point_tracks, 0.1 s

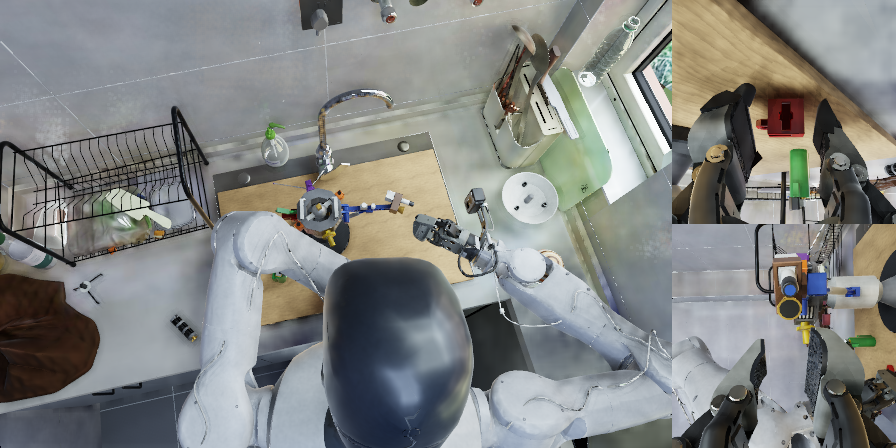R 188 -7 1076, -87 -45 18, 2 35 94, 28. L -5 192 1215, -30 15 94, -46 84 -28, 37. Camera 1243, -1 -32 -95
0: (467.1, 245.3, 1.054)
1: (420.1, 217.3, 1.054)
2: (417.0, 224.7, 1.099)
10: (349.2, 298.5, 1.101)
11: (328.9, 308.3, 1.207)
12: (339.2, 288.6, 1.223)

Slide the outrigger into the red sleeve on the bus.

0: (467.0, 245.3, 1.054)
1: (420.0, 217.2, 1.054)
2: (416.9, 224.6, 1.099)
10: (349.1, 298.4, 1.101)
11: (329.3, 307.4, 1.207)
12: (338.8, 289.3, 1.222)
